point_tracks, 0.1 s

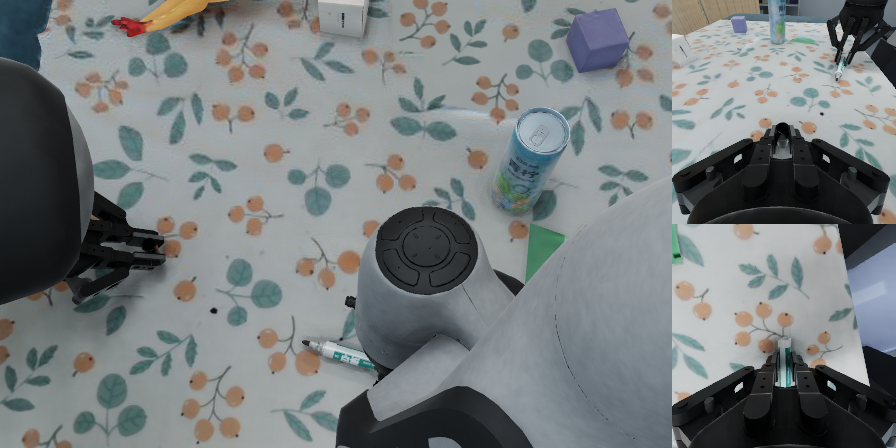R 59 147 849, 0 40 92, -28 88 -38, 15. L -209 28 891, 81 12 57, 15 91 -39, 15. Camera 860, 0 -40 -92
0: (401.8, 333.0, 0.739)
1: (397.1, 349.0, 0.856)
2: (388.5, 380.6, 0.842)
10: (33.3, 237.9, 0.822)
11: (146.3, 264.6, 0.884)
12: (144.5, 235.2, 0.898)

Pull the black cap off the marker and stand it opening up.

0: (401.8, 333.0, 0.739)
1: (401.0, 334.8, 0.862)
2: (384.4, 395.5, 0.836)
10: (34.1, 238.6, 0.822)
11: (148.0, 279.0, 0.878)
12: (144.6, 222.7, 0.904)
